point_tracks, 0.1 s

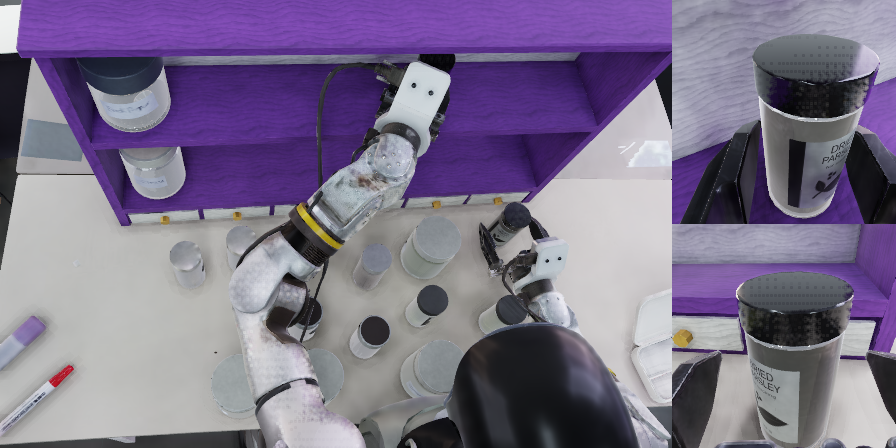R 277 3 937, -25 -84 48, 96 -16 22, 81. L 115 -183 723, 35 -76 55, 91 40 -3, 42. Camera 859, 13 -40 -91
0: (537.1, 292.1, 0.879)
1: (478.2, 231.2, 0.926)
2: (533.4, 221.1, 0.948)
10: (399.7, 143.9, 0.658)
11: (450.5, 88.6, 0.722)
12: (404.9, 69.1, 0.724)

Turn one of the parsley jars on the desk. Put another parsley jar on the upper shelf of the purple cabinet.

0: (537.2, 291.5, 0.879)
1: (489.6, 228.5, 0.930)
2: (522.2, 222.5, 0.943)
10: (397.9, 144.8, 0.660)
11: (455.3, 93.4, 0.725)
12: (398.2, 68.3, 0.728)
